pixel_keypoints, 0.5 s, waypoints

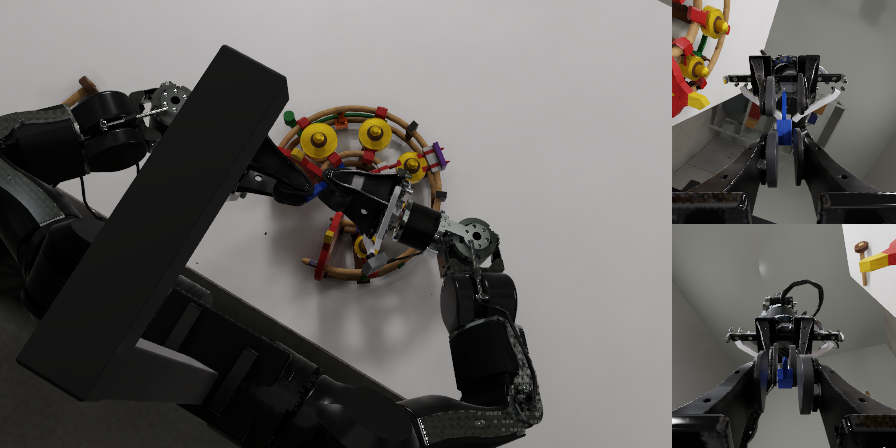R -11 -53 1017, -93 -37 -8, -25 45 85, 26. L -43 -41 1002, 87 50 0, 25 -45 -86, 13. Camera 1193, 0 -21 -98

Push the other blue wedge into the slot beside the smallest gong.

R630589485576475500553507494 L382411493469465507464481492
